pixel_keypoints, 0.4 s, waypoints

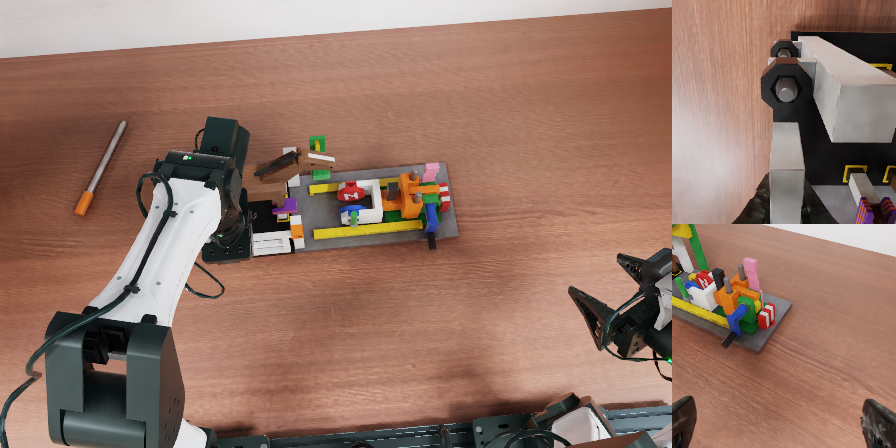R 342 70 714, -48 -57 67, 85 -50 19, 78. L -153 28 840, -1 32 95, -11 -94 31, 7. Camera 910, 1 -33 -94

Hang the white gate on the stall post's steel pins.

R846680500734612499793551500 L385488504398510505400545501
